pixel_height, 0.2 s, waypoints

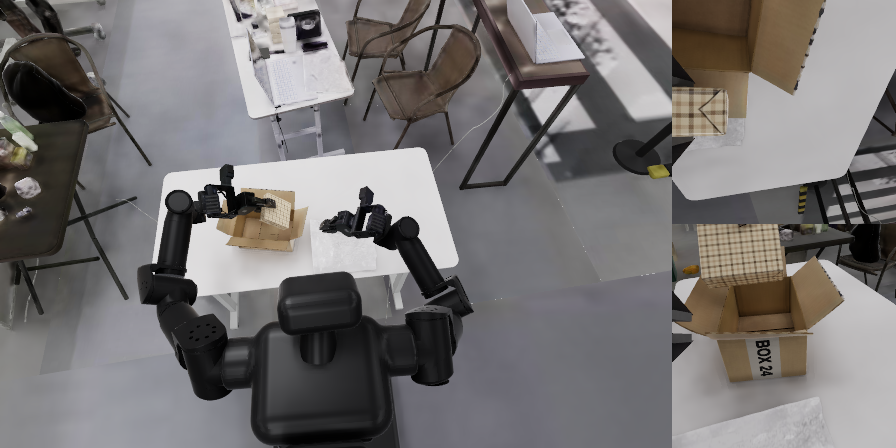R -57 1071 555, -78 60 20, 58 80 -15, 9. L -249 1042 624, 69 66 30, 70 -71 -3, 30. Camera 1286, -2 88 47, 100 2 0

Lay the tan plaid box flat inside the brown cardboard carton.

R323227212499500494498 L267204239500500502493
